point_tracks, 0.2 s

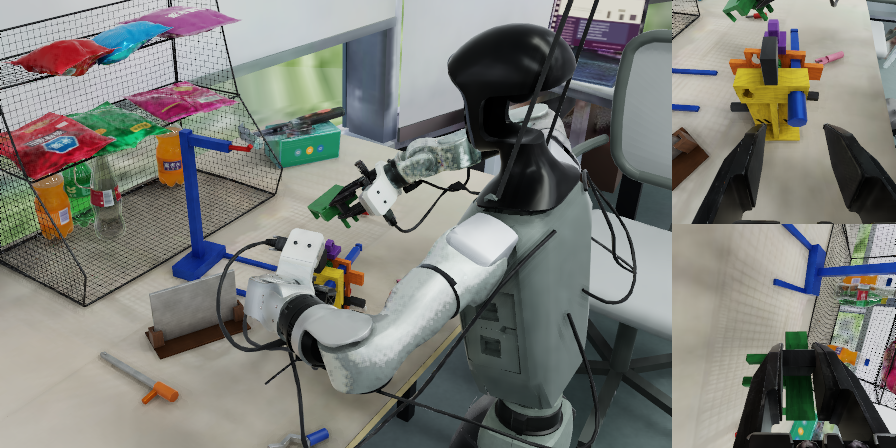R 7 -27 1275, -81 47 35, -57 -78 -27, 22. L -26 99 1063, 32 6 95, 93 18 -32, 44. Camera 710, 0 -87 -49
0: (398.3, 174.0, 1.233)
1: (346.9, 217.6, 1.281)
2: (333.2, 198.6, 1.270)
10: (286.5, 295.5, 0.950)
11: (338.7, 297.1, 1.053)
12: (298.2, 288.0, 1.074)

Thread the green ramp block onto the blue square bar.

0: (403.0, 173.2, 1.218)
1: (345.1, 209.0, 1.263)
2: (339.5, 198.8, 1.261)
10: (286.5, 295.5, 0.950)
11: (339.0, 297.2, 1.053)
12: (298.1, 287.9, 1.074)
